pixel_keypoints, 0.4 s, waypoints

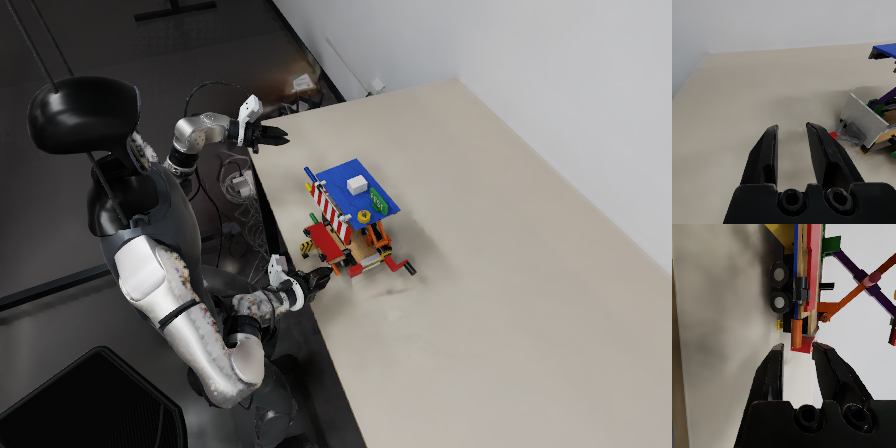R -17 112 868, 68 -27 68, 31 -74 -60, 22. L -125 -211 990, 93 6 37, 20 75 -62, 22. Camera 792, 0 -64 -77

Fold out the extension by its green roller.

R447614494486591497492568492 L399360500450377503448364498
